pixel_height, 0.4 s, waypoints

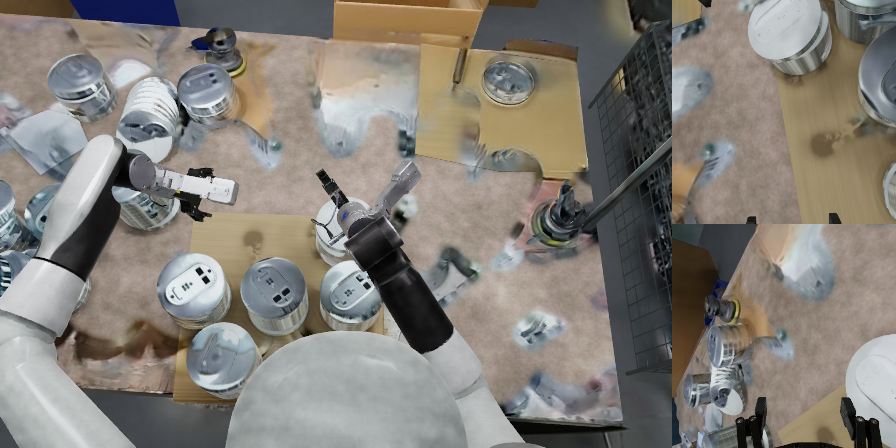R 13 993 503, -24 65 72, 54 71 -46, 69. L -243 1015 497, 36 90 25, -17 33 -93, 69. Camera 1204, 2 92 40, 100 -2 0

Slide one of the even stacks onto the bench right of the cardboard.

R312216184477495501500 L208196189500500500501
